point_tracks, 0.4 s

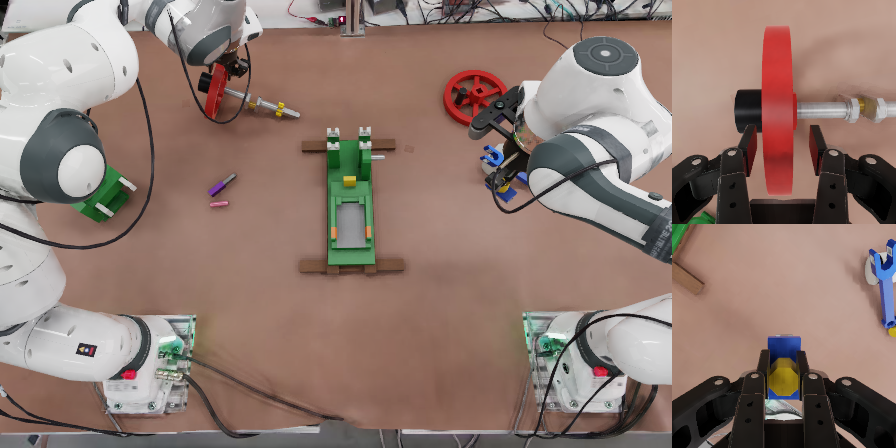R 327 -83 802, 3 34 94, 77 -61 19, 23. L -307 -402 1074, -28 11 95, 93 28 24, 45. Camera 1042, -3 -33 -94
0: (525.4, 151.9, 0.689)
1: (493.3, 188.8, 0.798)
2: (508.1, 176.1, 0.806)
10: (221.3, 49.1, 0.959)
11: (232.8, 77.2, 1.082)
12: (208.3, 68.1, 1.066)

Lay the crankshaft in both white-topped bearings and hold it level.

0: (525.3, 151.8, 0.689)
1: (497.2, 185.3, 0.800)
2: (504.2, 179.4, 0.804)
10: (219.5, 50.6, 0.958)
11: (231.2, 78.1, 1.081)
12: (206.7, 69.2, 1.064)
